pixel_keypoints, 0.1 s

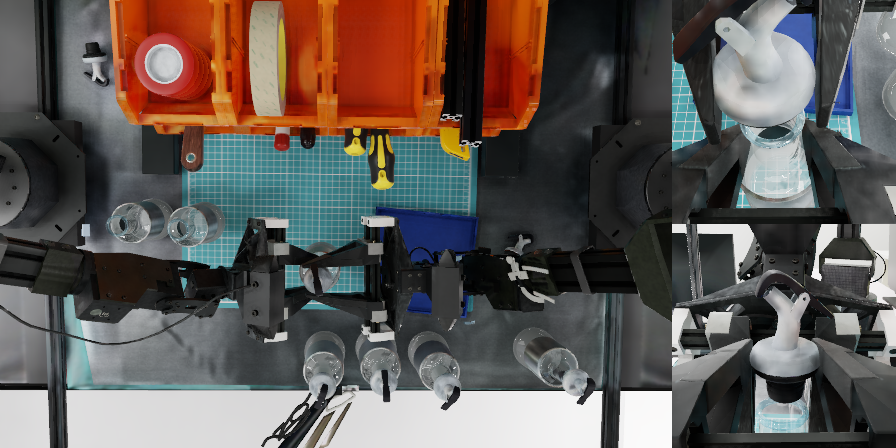R -23 68 689, -98 3 -20, -1 -100 -9, 31. L -21 66 747, 84 -3 54, -2 100 8, 25. Camera 866, 0 7 -100

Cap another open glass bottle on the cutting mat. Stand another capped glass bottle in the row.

R572578504481607499480560503 L400584502484591502484553503
